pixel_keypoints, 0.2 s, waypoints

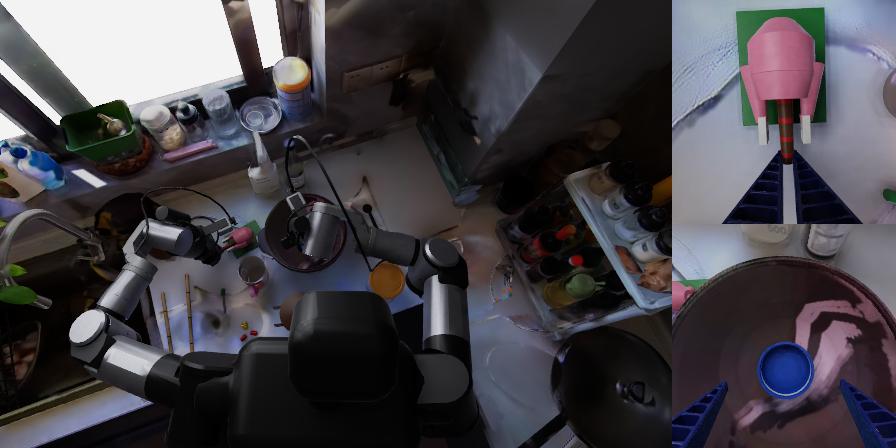R -86 17 1200, -24 -4 97, 87 -46 20, 102. L -353 79 1273, 28 16 95, 53 80 -28, 11. Camera 1263, 2 -34 -94

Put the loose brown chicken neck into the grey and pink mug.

R477512500450524500490493501 L355536492380547494378538492
